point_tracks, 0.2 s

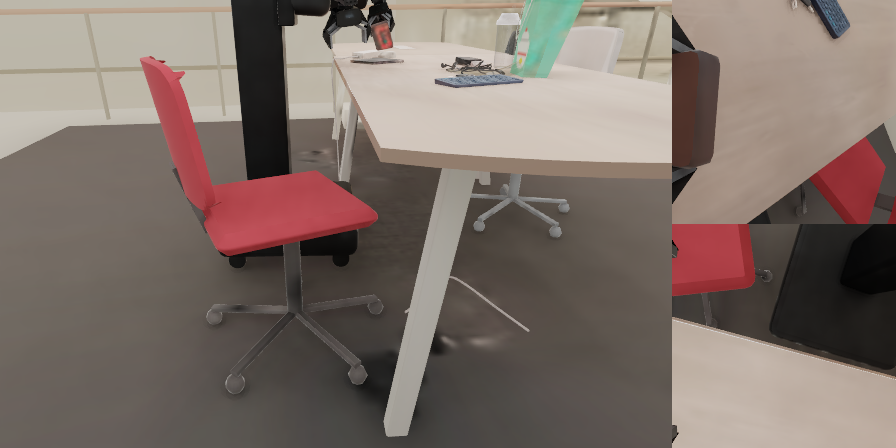R 37 -549 1439, 7 81 59, 94 -25 23, 106. L 182 -786 1865, 0 93 -36, -95 12 30, 73. Camera 202, -1 -91 -41
0: (345.7, 8.3, 1.368)
1: (328.9, 52.8, 1.424)
2: (366.4, 46.4, 1.453)
10: (379.5, 9.0, 1.908)
11: (369.6, 34.2, 1.879)
12: (391.8, 28.7, 1.851)

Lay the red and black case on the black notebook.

0: (328.9, 6.8, 1.333)
1: (312.8, 53.0, 1.371)
2: (352.1, 47.8, 1.403)
10: (378.8, 8.4, 1.931)
11: (373.8, 34.8, 1.912)
12: (385.6, 31.6, 1.893)
